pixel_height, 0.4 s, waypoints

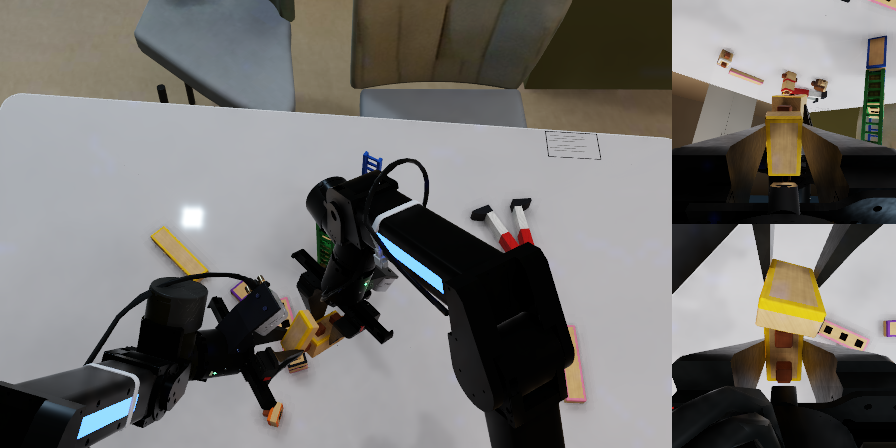R -8 833 316, -24 92 -30, -67 6 74, 31. L -55 803 285, 76 58 31, -48 17 86, 31. Camera 1023, 1 86 50, 100 -1 0

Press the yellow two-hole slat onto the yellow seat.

R325331190500501499469 L294350207499498502469
